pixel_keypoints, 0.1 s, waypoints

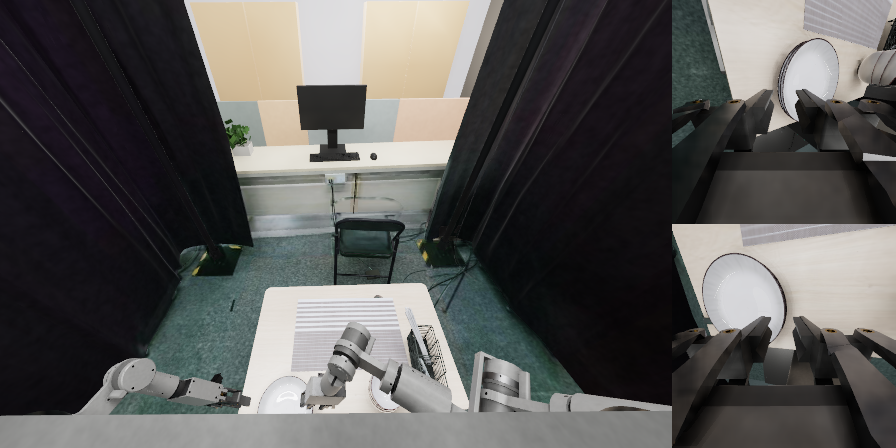R -63 549 696, -22 73 65, 98 16 15, 25. L -295 556 713, 55 61 57, 83 -41 -36, 26. Base. Camera 1003, -1 -74 -67

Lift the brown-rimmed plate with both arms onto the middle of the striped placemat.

R487755515471767514489768517 L374756507413766503401769507
